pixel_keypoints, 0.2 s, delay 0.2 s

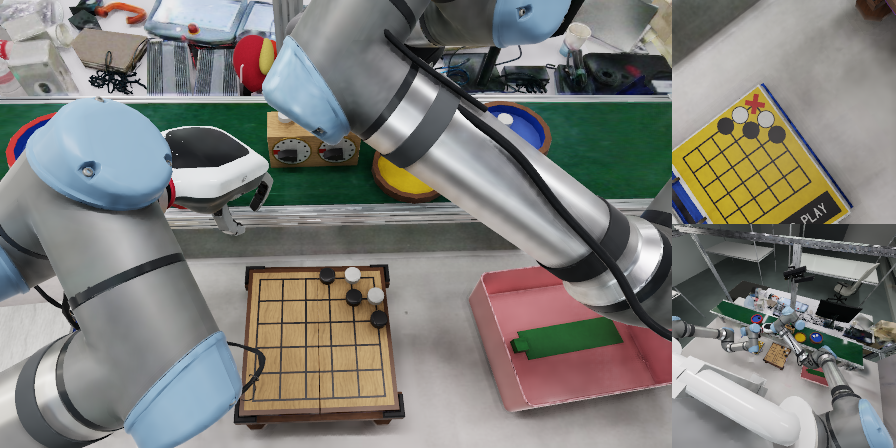R -25 -200 666, -31 64 70, -53 -73 43, 7, tips -36 117 195, -34 140 195, -24 122 123, -45 121 109, -64 116 91. L -134 -10 654, 32 61 72, 34 -79 51, 31, tips 40 107 196, 36 153 198, 26 121 120, 47 120 105, 66 113 87. Camera 623, 5 -53 -85

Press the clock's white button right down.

R469215562451326555445315550t500504497i500496497m500500500 L266347497337399511332445499t500499501i500501500r500500500l500500500
